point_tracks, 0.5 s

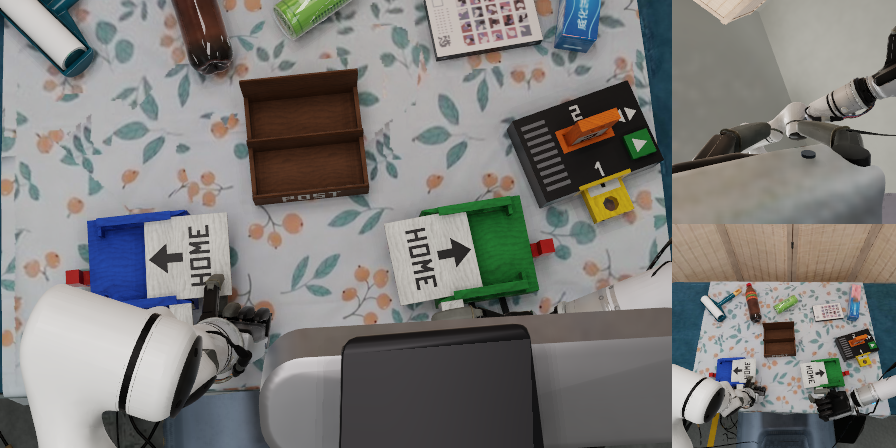R 99 110 890, -86 -41 -30, -49 52 70, 23, tips -9 79 127, -7 126 133, -14 92 79, -32 91 75, -51 96 71. L -148 69 1056, -12 -83 54, 8 53 84, 3, tips -4 82 131, -2 112 137, 8 87 85, 26 89 81, 44 95 78. Camera 1102, 0 -19 -98
0: (516.5, 365.6, 0.925)
1: (439.4, 317.3, 0.875)
2: (416.8, 334.6, 0.905)
3: (-0.009, 0.079, 0.127)
4: (-0.007, 0.126, 0.133)
5: (-0.014, 0.092, 0.079)
6: (-0.032, 0.091, 0.075)
7: (-0.051, 0.096, 0.071)
10: (225.2, 364.1, 0.991)
11: (222.1, 281.9, 1.066)
12: (218.5, 273.2, 1.046)
13: (-0.004, 0.082, 0.131)
14: (-0.002, 0.112, 0.137)
15: (0.008, 0.087, 0.085)
16: (0.026, 0.089, 0.081)
17: (0.044, 0.095, 0.078)

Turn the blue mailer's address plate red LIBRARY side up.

0: (516.6, 365.5, 0.925)
1: (438.6, 317.8, 0.876)
2: (417.6, 334.0, 0.904)
10: (267.2, 360.5, 0.989)
11: (261.9, 277.7, 1.062)
12: (259.1, 270.2, 1.045)
